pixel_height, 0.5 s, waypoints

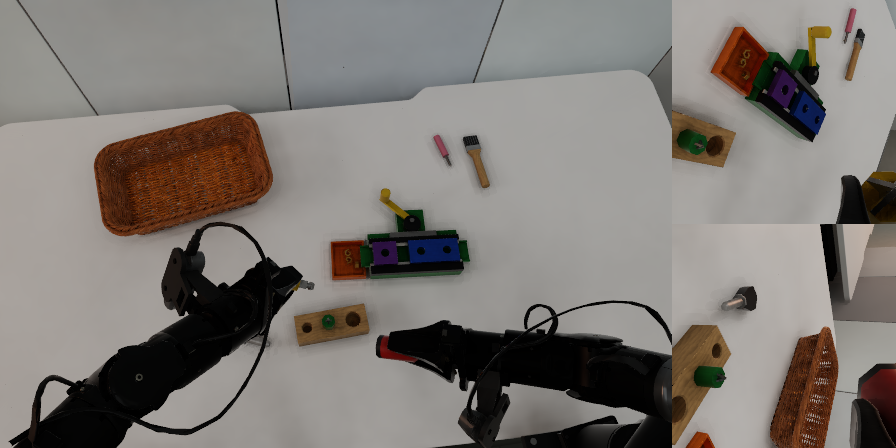R 81 623 96, -91 37 18, -35 -92 15, 26. L -62 598 170, 54 60 59, 42 -80 44, 20. Camera 846, 0 92 38, 100 0 0

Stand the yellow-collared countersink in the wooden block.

R408345204500503491474 L260282141544544588480
